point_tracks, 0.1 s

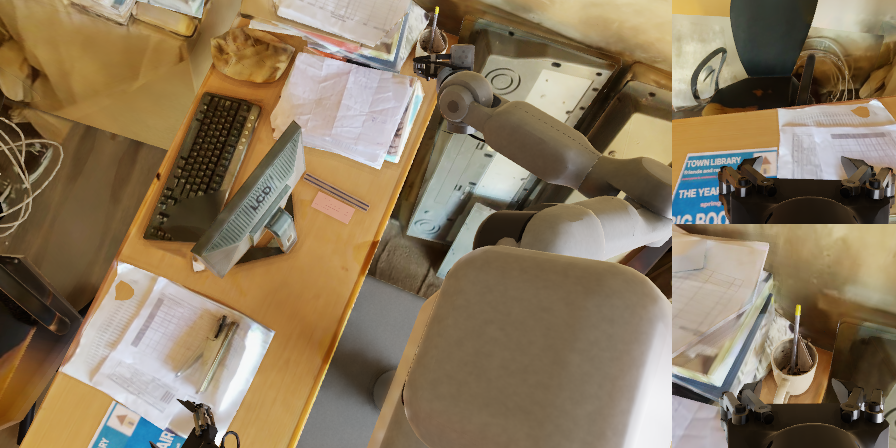R 226 -367 1378, -3 -48 88, 100 -4 1, 81. L -322 374 1182, -73 -27 63, 51 -83 23, 89. Camera 1378, 0 -24 -97
0: (448.6, 71.9, 1.272)
1: (415.6, 58.4, 1.377)
2: (461.4, 56.6, 1.378)
10: (203.1, 453.3, 1.106)
11: (181.8, 395.7, 1.195)
12: (149.0, 448.0, 1.170)

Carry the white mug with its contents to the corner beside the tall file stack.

done
